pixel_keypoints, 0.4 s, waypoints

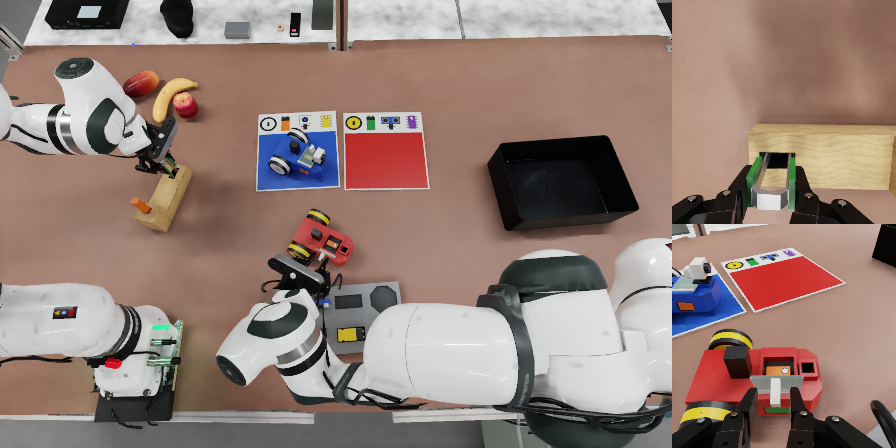R -43 91 860, 39 -45 80, 88 43 -19, 30. L -483 -168 977, 2 35 94, -25 91 -33, 37. Camera 936, -2 -36 -93

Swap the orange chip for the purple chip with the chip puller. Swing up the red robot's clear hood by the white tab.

R459596501473546500491559501 L309376501329423501335402499
